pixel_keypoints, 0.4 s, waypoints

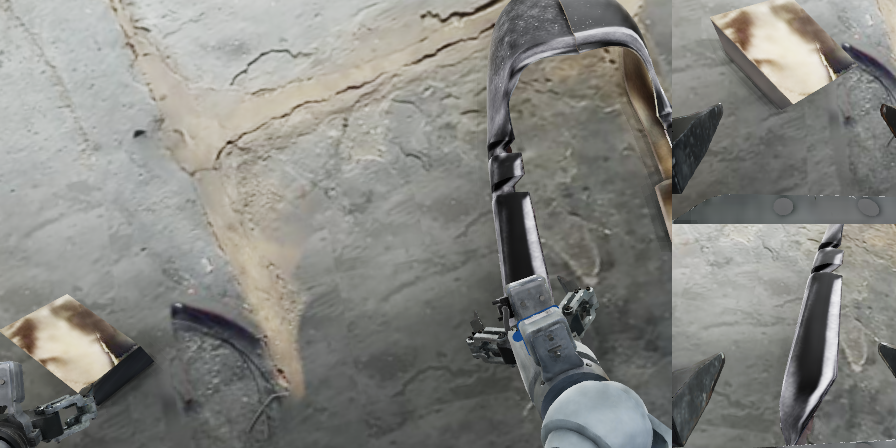R 210 83 1243, -8 -37 93, 92 -39 -8, 101. L -325 193 1222, 6 -22 97, 98 -19 -10, 101. Camera 1428, 0 -30 -95

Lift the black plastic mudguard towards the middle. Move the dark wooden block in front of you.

R665555531631563540715482522 L181678524267651527174721518
